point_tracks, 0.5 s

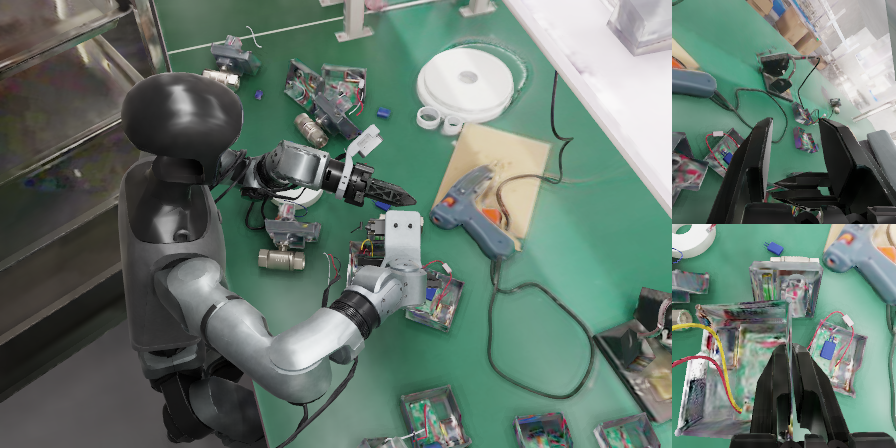R 93 61 990, 3 -12 99, 100 7 -3, 2. L 109 -37 965, 95 30 0, -5 13 -99, 34. Camera 972, 0 -58 -82
0: (401.6, 279.6, 0.871)
1: (389.2, 263.2, 0.990)
2: (403.4, 264.2, 0.990)
10: (332.1, 175.7, 0.965)
11: (409.3, 201.4, 0.938)
12: (407.0, 197.9, 0.991)

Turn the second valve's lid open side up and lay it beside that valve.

0: (393.9, 293.4, 0.883)
1: (377.8, 275.9, 1.001)
2: (390.6, 275.5, 1.002)
10: (337.1, 175.7, 0.971)
11: (413.0, 204.6, 0.948)
12: (410.9, 197.1, 1.000)
